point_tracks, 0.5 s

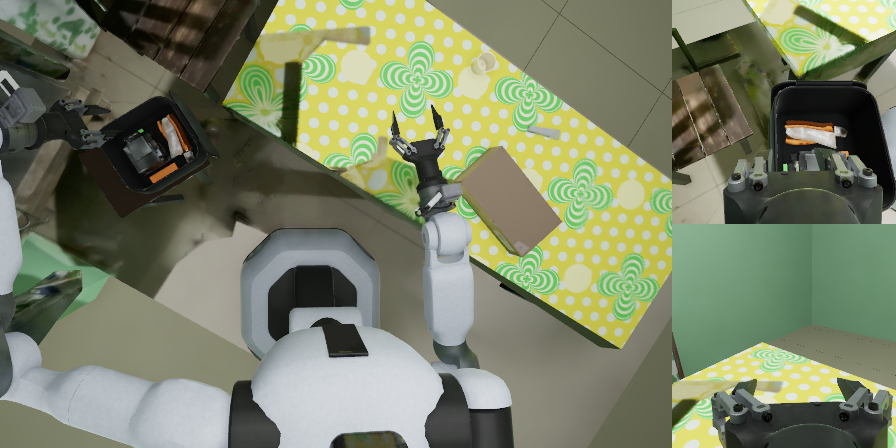R 173 -258 999, -20 -96 17, 98 -18 12, 90. L -469 -214 930, 34 -26 90, 52 85 5, 49. Camera 1156, 11 9 -99
0: (425.3, 159.5, 0.979)
1: (389.3, 113.2, 0.993)
2: (435.8, 105.7, 1.006)
10: (60.8, 125.7, 0.821)
11: (121.4, 136.3, 0.931)
12: (103.4, 107.9, 0.928)

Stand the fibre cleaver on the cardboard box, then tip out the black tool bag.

10: (72.5, 115.9, 0.852)
11: (126.7, 126.7, 0.964)
12: (111.7, 103.5, 0.961)
